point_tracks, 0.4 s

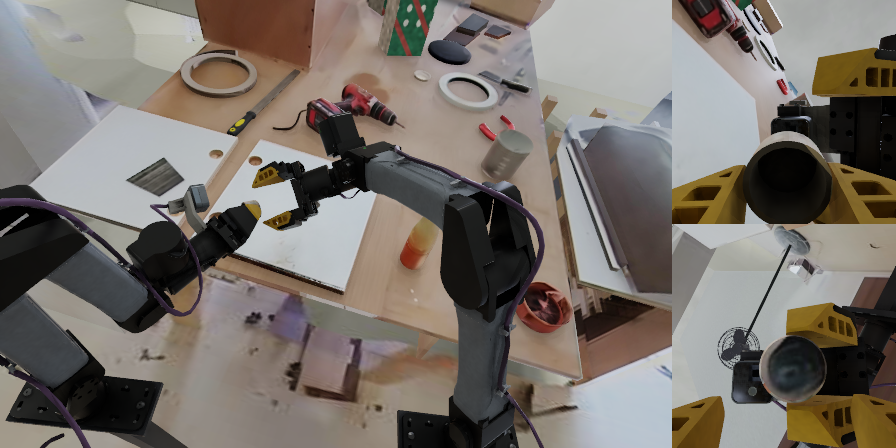R -131 -38 682, -94 32 10, 31 95 -9, 62. L -159 -18 690, 60 -58 55, 50 -25 -83, 36. Camera 706, 13 -61 -78
0: (325.8, 181.5, 0.670)
1: (257.8, 182.2, 0.686)
2: (271.0, 224.4, 0.679)
10: (198.1, 254.7, 0.624)
11: (255.0, 209.8, 0.667)
12: (245.7, 218.1, 0.713)

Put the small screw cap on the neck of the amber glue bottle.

0: (318.0, 187.3, 0.679)
1: (251.5, 187.9, 0.698)
2: (264.2, 229.6, 0.689)
10: (198.0, 254.2, 0.623)
11: (253.5, 210.1, 0.671)
12: (246.9, 216.0, 0.704)
